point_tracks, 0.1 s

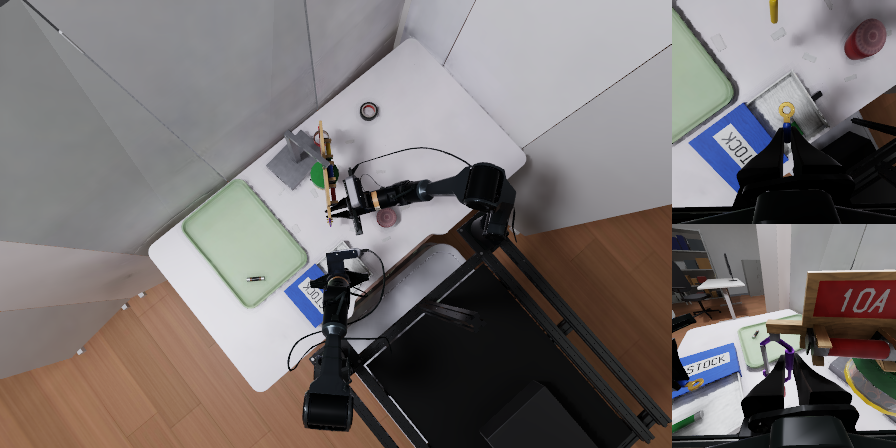R -18 -31 1139, -94 25 22, -23 -96 13, 10. L 13 145 1161, 4 -14 99, 99 -14 -6, 9. Camera 1284, 0 -14 -99
0: (369.4, 202.4, 1.112)
1: (331.0, 218.4, 1.137)
2: (328.6, 208.5, 1.141)
10: (338.8, 284.8, 1.042)
11: (345.1, 272.1, 1.160)
12: (335.4, 273.4, 1.162)

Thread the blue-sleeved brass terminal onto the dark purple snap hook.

0: (369.4, 202.4, 1.112)
1: (330.6, 216.8, 1.137)
2: (329.0, 210.2, 1.140)
10: (331.5, 278.9, 1.031)
11: (338.0, 262.0, 1.146)
12: (331.2, 261.7, 1.147)
